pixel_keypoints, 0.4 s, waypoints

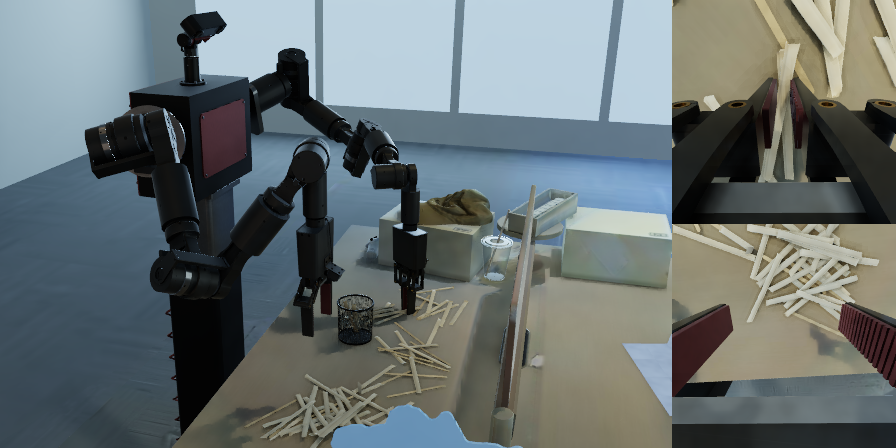R -37 203 1497, 1 93 36, -36 34 -87, 86. L 188 217 1942, 1 94 34, 56 27 -78, 12. Camera 885, 0 -94 -34

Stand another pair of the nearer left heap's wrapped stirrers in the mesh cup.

R481569500 L573561500574626503570621499
